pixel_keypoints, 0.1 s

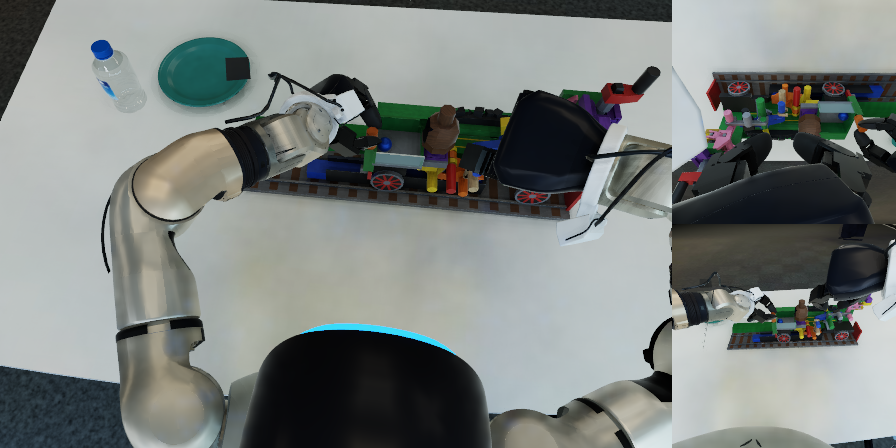R 186 -65 521, 6 -3 100, -99 -9 6, 21, tips -15 65 132, -15 94 129, -51 38 63. L 51 -126 670, 70 37 61, 11 -90 42, 16, tips 3 68 125, 4 90 130, 43 37 57. Camera 699, 0 -44 -90

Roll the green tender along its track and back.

R713390500694412499649408500t500500500i500499500 L482294495546356489545373498t500500500i500500500m500500500
